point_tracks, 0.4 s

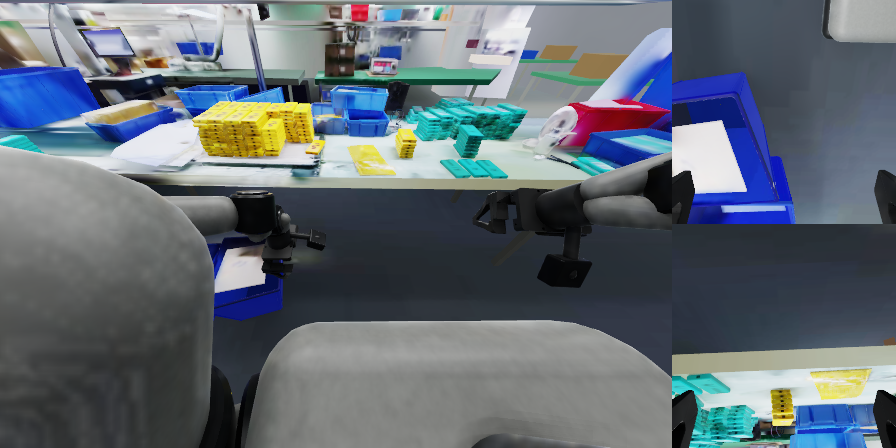R 322 -5 366, -1 17 99, -100 -5 0, 89. L -135 100 512, -2 69 72, 2 72 -69, 89. Base. Camera 441, 0 -70 -71
0: (580.8, 204.9, 0.248)
1: (529.2, 222.9, 0.366)
2: (473.2, 219.8, 0.366)
10: (277.2, 231.7, 0.425)
11: (282.8, 279.5, 0.474)
12: (289.2, 244.9, 0.549)
base: (0.000, 0.000, 0.000)

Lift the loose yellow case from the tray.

0: (600.1, 188.8, 0.230)
1: (539.3, 213.1, 0.349)
2: (480.5, 209.8, 0.349)
10: (274.7, 223.7, 0.407)
11: (280.7, 274.3, 0.455)
12: (287.7, 239.3, 0.531)
